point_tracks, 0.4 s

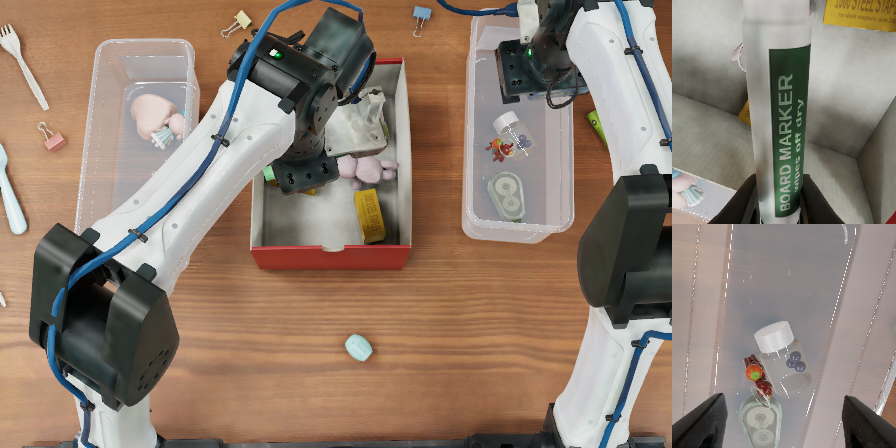R 245 -170 867, 5 15 99, 99 -12 -3, 55. L -45 -73 819, -4 17 98, 31 94 -15, 18. Camera 906, 0 -31 -95
0: (555.1, 51.7, 0.749)
1: (500.2, 93.1, 0.869)
2: (559.8, 85.6, 0.866)
10: (296.1, 132.7, 0.700)
11: (302.8, 177.6, 0.816)
12: (293.3, 148.4, 0.821)

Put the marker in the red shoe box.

0: (550.9, 56.8, 0.760)
1: (495.4, 97.8, 0.878)
2: (554.3, 90.0, 0.878)
10: (301.9, 141.0, 0.718)
11: (304.5, 178.3, 0.834)
12: (300.4, 162.9, 0.838)
